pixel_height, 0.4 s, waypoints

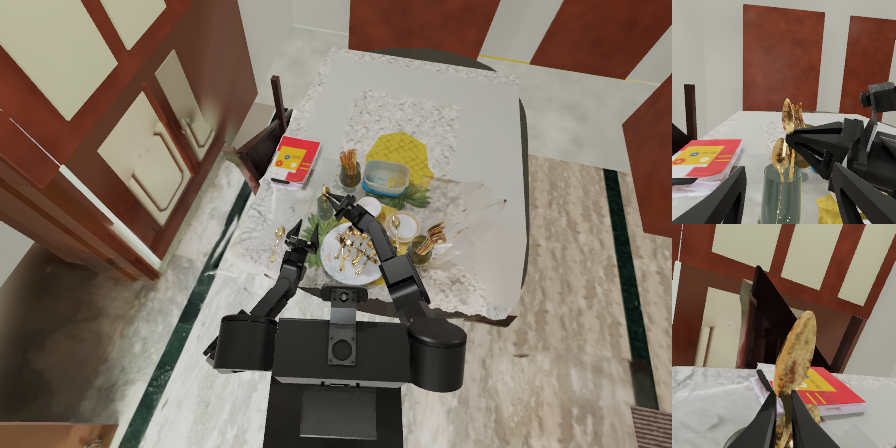R -17 1076 725, -78 -14 61, 62 -31 72, 9. L -81 1052 589, 29 -23 93, 94 -8 -32, 56. Camera 1248, 1 87 49, 100 -1 0

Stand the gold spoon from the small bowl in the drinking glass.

R327200148498499498491 L309224196500500500501
